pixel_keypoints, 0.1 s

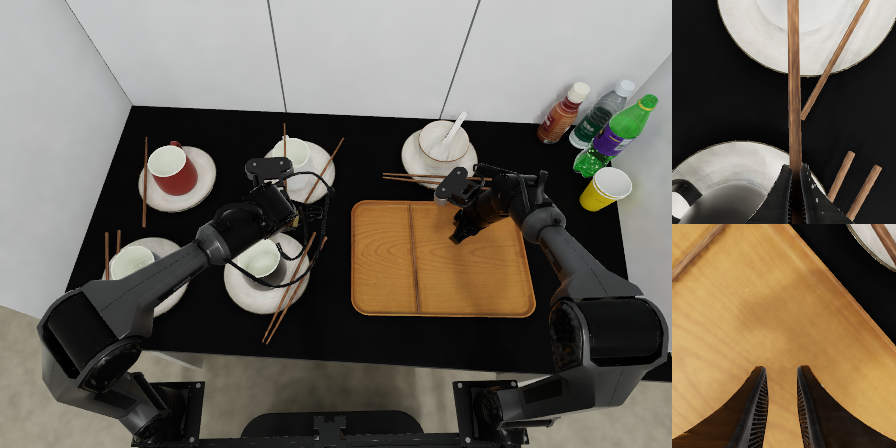R 263 -8 851, -9 19 98, 68 -71 20, 16. L -97 -14 794, -1 5 100, 100 -7 1, 5. Camera 832, 0 -44 -90

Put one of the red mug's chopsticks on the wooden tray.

R664450513631483510638466510 L463499487474503489464504489
